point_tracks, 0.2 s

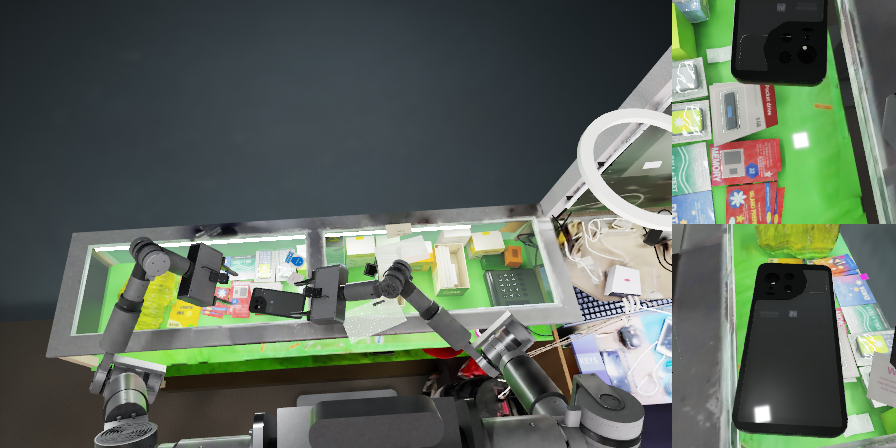R -110 213 1254, -81 19 55, 9 -90 44, 80. L -300 183 1259, 51 42 75, -9 90 -43, 79. Camera 1314, -1 -44 -90
0: (331.2, 294.7, 1.187)
1: (294.8, 316.3, 1.232)
2: (299.3, 282.1, 1.275)
10: (199.6, 274.3, 1.168)
11: (227.4, 305.2, 1.237)
12: (234.2, 271.8, 1.280)

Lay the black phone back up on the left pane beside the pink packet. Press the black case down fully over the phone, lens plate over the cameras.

done
